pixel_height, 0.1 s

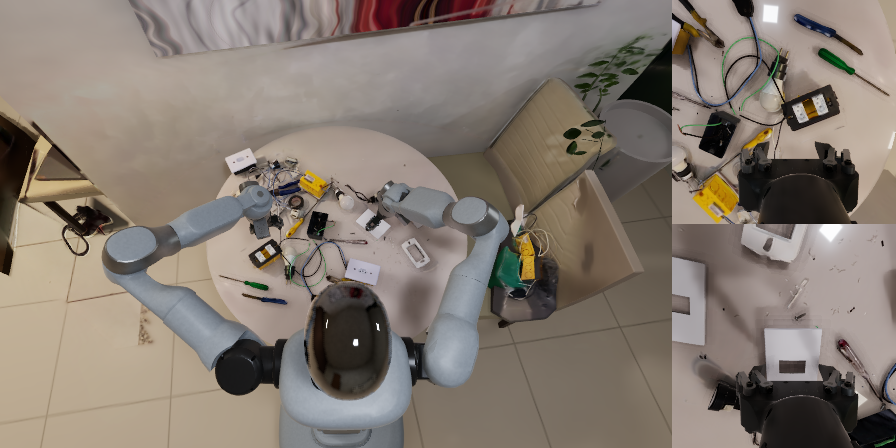R 150 1351 710, -19 97 17, -68 0 -74, 79. L -239 1208 602, 0 99 17, -96 4 -27, 70. Camera 1378, 0 89 46, 100 0 0

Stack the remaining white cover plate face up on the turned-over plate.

R382218052501505501460 L270232170500500500501
